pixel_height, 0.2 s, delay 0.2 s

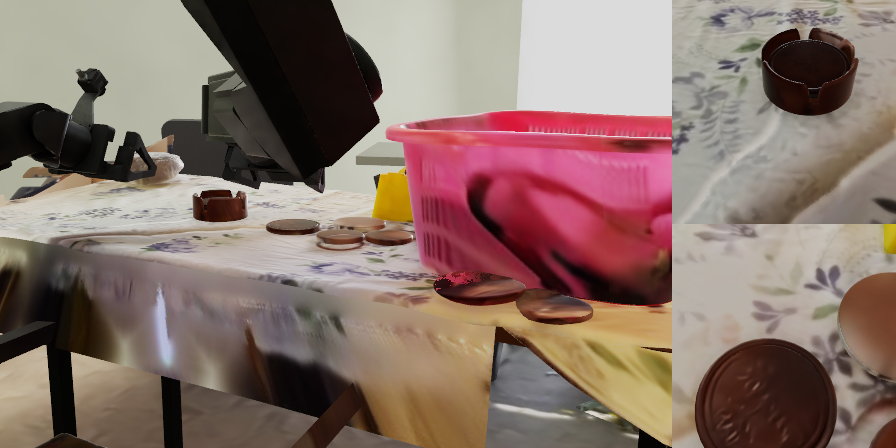R -69 171 1078, 26 65 72, 94 0 -34, 99. L -301 143 1046, 45 40 80, 87 1 -49, 99. Camera 250, 0 21 98, 100 0 0

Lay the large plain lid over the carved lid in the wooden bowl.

R290171106501499501501 L132167106499502501499
